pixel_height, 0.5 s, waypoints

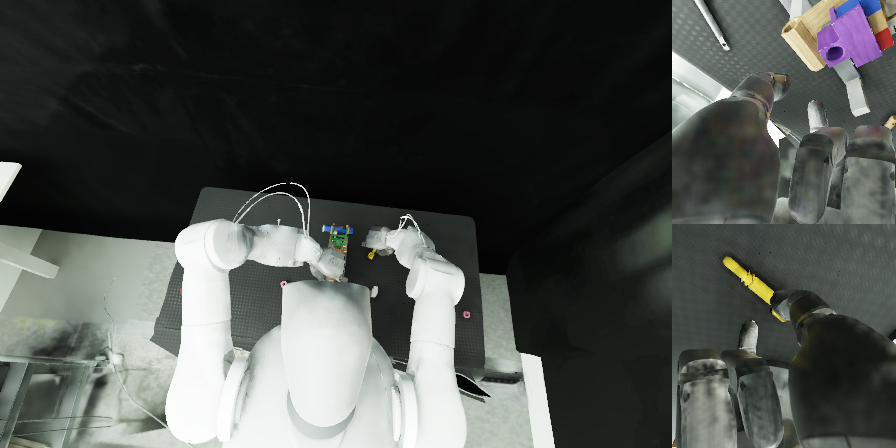R 178 1198 461, 9 99 14, 81 1 -59, 24, tips -42 -80 196, -38 -109 194, -21 -77 97, -3 -80 91, 17 -87 79. L 14 1085 303, 5 100 -2, 100 -5 0, 27, tips -44 83 194, -42 116 194, -20 80 100, 0 82 92, 19 85 84. Camera 1242, 2 90 43, 100 -2 0

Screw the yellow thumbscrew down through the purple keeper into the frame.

R375250012500500500502t500500500i500500500m500500500 L333280157500500500502t500500500i500500500r500500500l500500500
